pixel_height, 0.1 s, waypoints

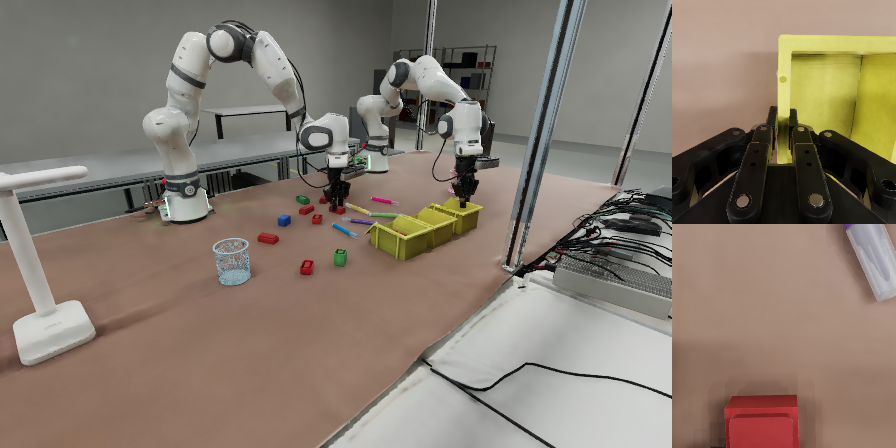R 4 483 1291, 0 100 0, -66 0 -76, 31. L 464 433 1186, 4 99 -16, -79 -7 -61, 10. Camera 505, 0 40 92, 100 0 0

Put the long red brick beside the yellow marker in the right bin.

R339196072500501500469 L464204073501500501490
